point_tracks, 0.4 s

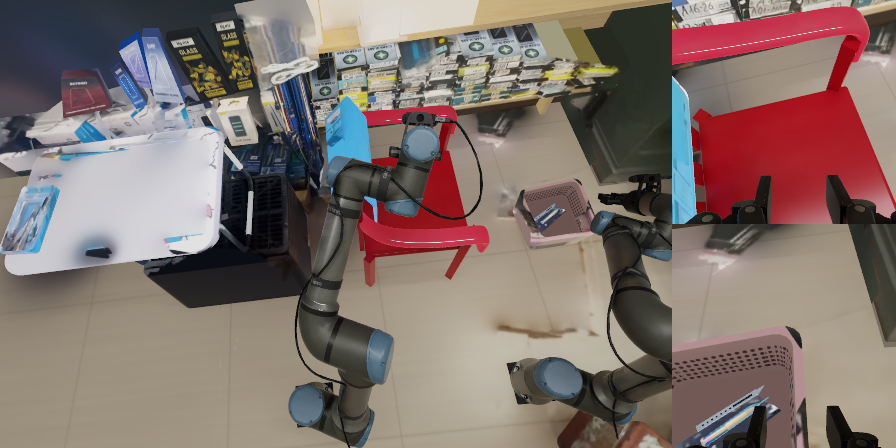R 962 -98 1353, -5 -21 98, 100 -5 4, 42. L 223 -196 1092, 16 -11 98, 98 11 -15, 40. Camera 1516, -9 -43 -90
0: (635.0, 201.5, 1.235)
1: (598.9, 196.7, 1.351)
2: (616.0, 195.8, 1.354)
10: (415.7, 152.5, 0.974)
11: (424.6, 156.4, 1.087)
12: (403.5, 154.7, 1.097)

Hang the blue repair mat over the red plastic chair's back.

done
